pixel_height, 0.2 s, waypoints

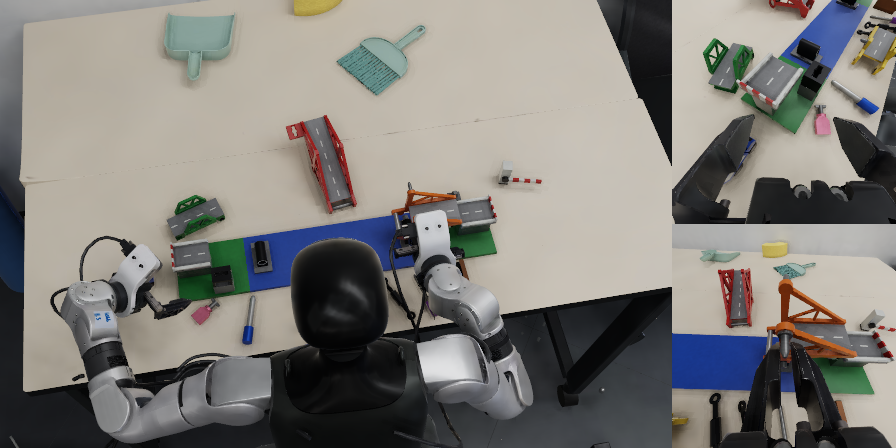R 134 1226 673, -20 41 89, 97 -1 22, 9. L -272 1267 590, 62 62 48, 64 -5 -76, 85. Camera 1332, 0 87 49, 100 0 0

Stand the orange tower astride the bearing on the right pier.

R417228105499501501491
